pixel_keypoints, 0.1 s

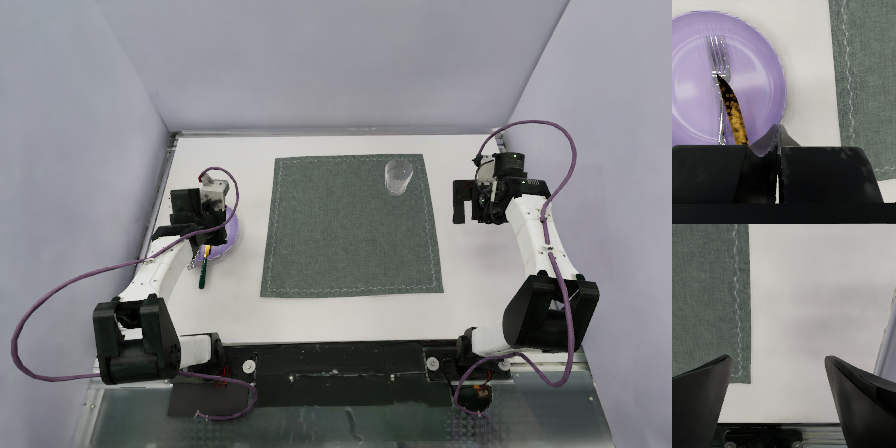R 352 -20 937, -2 2 100, 100 -3 2, 91. L -298 25 981, 12 -15 98, 99 11 -11, 0. Camera 957, 0 -51 -86

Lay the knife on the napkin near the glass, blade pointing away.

R659484500 L364532493396519492375515495
